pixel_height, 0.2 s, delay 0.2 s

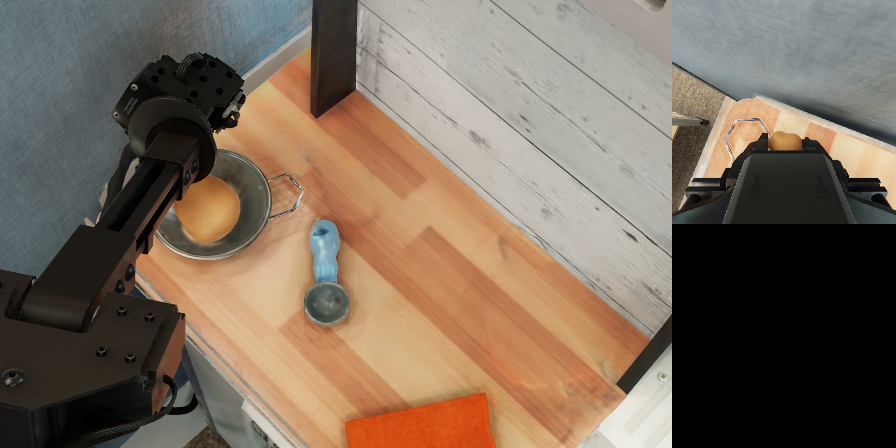R -133 710 403, -34 92 18, 42 -2 91, 22. Camera 774, 0 90 44, 100 0 0

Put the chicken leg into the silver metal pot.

R163174049499502502515
